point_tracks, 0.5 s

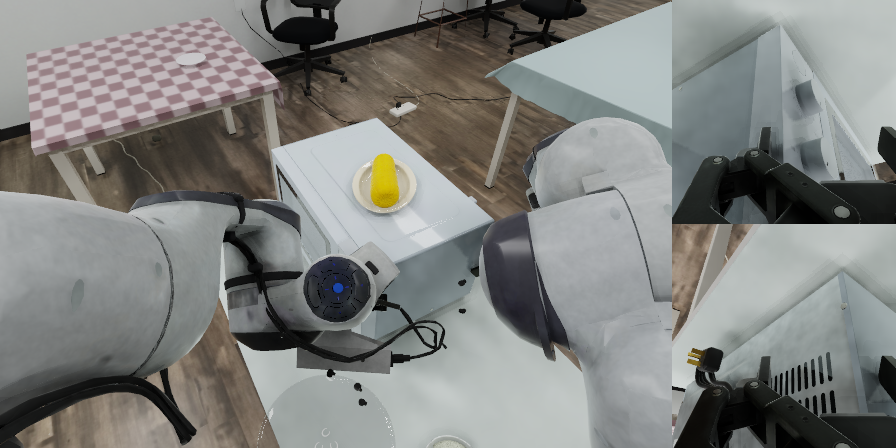R 316 78 918, -54 37 75, -41 67 -62, 82. L 16 146 758, 5 23 97, -100 -5 7, 82. Camera 826, -3 -71 -70
0: (525.5, 240.6, 0.827)
1: (481.9, 242.9, 0.949)
2: (473.1, 276.0, 0.886)
10: (342.2, 299.4, 0.642)
11: (317.2, 301.2, 0.762)
12: (372.6, 304.6, 0.755)

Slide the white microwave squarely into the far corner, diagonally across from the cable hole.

0: (526.4, 241.1, 0.829)
1: (483.8, 240.3, 0.953)
2: (471.7, 272.3, 0.893)
10: (341.1, 298.2, 0.643)
11: (316.0, 300.5, 0.763)
12: (371.0, 302.9, 0.757)
